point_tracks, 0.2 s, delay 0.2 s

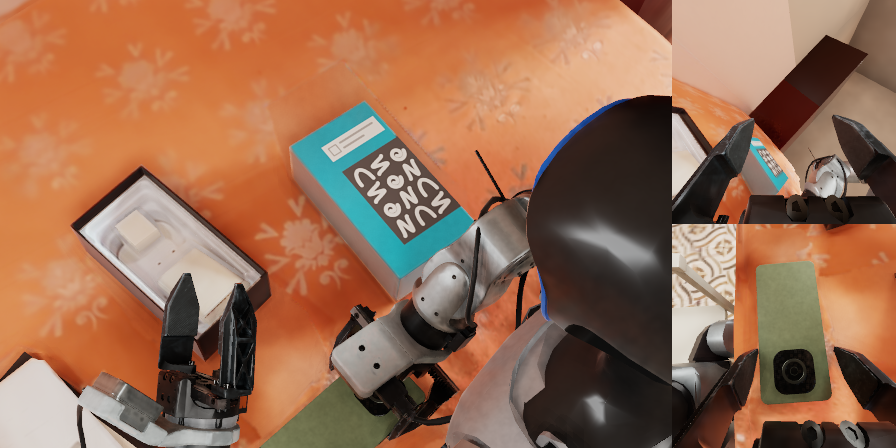R 28 165 782, -46 69 55, -61 -70 37, 81. L -95 52 630, 9 -100 2, 62 4 -79, 81. Camera 786, 0 -45 -89
0: (432.1, 317.6, 0.716)
1: (399.5, 439.3, 0.763)
2: (333.1, 357.1, 0.800)
10: (197.8, 448.6, 0.628)
11: (246.6, 299.2, 0.591)
12: (181.0, 285.8, 0.670)

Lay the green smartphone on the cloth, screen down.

0: (447.6, 300.9, 0.702)
1: (408.6, 431.0, 0.740)
2: (337.5, 346.6, 0.777)
10: (197.9, 448.5, 0.628)
11: (246.8, 299.4, 0.590)
12: (180.5, 285.6, 0.670)
